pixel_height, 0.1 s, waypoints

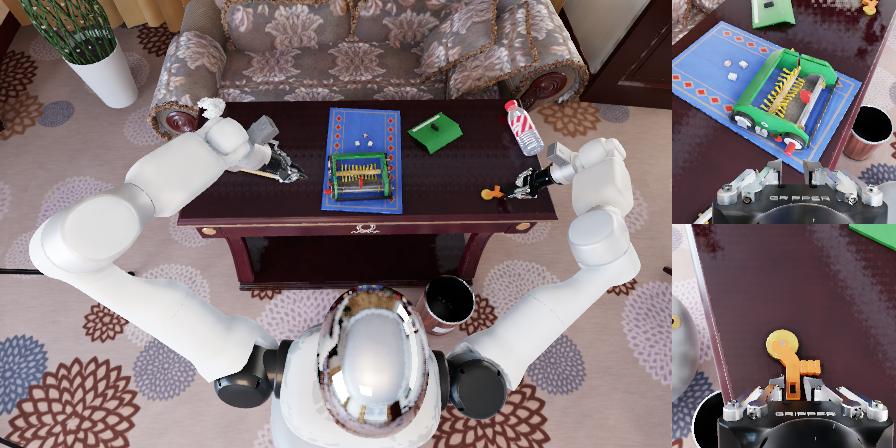R 530 1040 645, -47 87 16, 31 -1 95, 22. L -86 882 607, 50 82 28, 48 0 -88, 23. Camera 1054, 0 89 46, 100 -1 0

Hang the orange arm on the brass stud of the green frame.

R503194013500501500501 L303175171500500500501
